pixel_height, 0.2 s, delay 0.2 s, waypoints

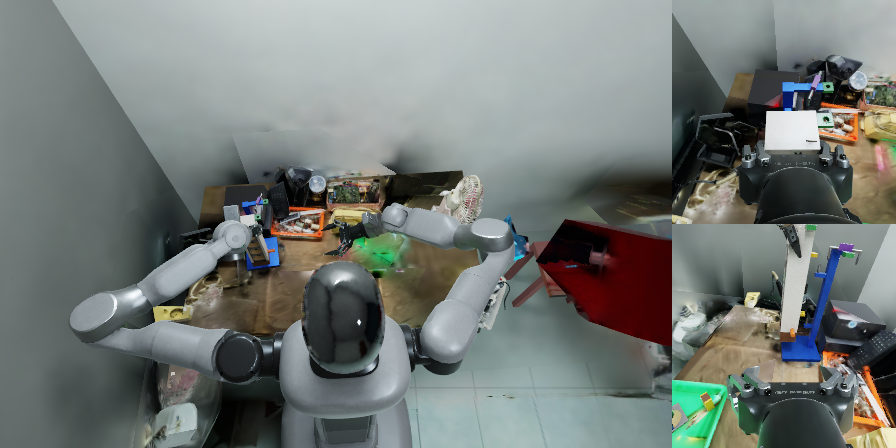R -77 1319 670, -87 50 -3, -9 -10 99, 92. L -324 1191 657, -8 83 56, 99 0 15, 65. Camera 1502, -2 87 49, 100 2 0

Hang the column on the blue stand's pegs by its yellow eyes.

R323243183500500500501 L247229310500502501459
